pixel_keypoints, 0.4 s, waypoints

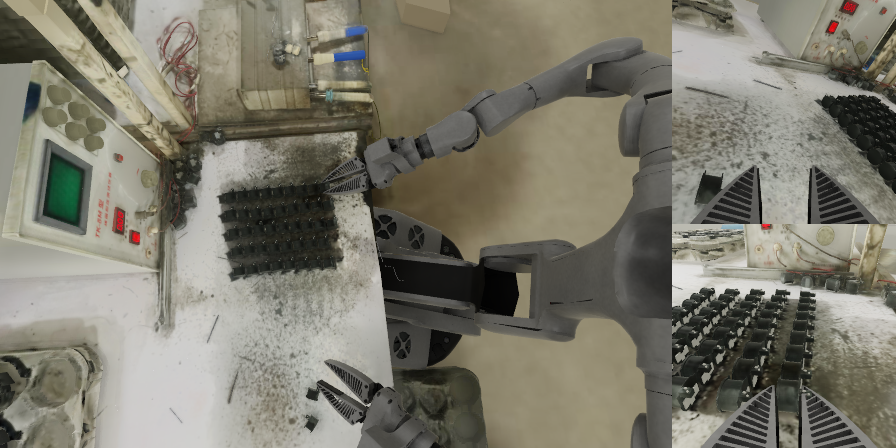R -18 -94 916, -87 32 38, -24 -94 23, 18. L -17 317 760, -74 -35 58, 33 -93 -14, 42. Camera 885, 0 -24 -97

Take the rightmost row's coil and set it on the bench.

R540410464497446467494430465 L537780500498704500487746501
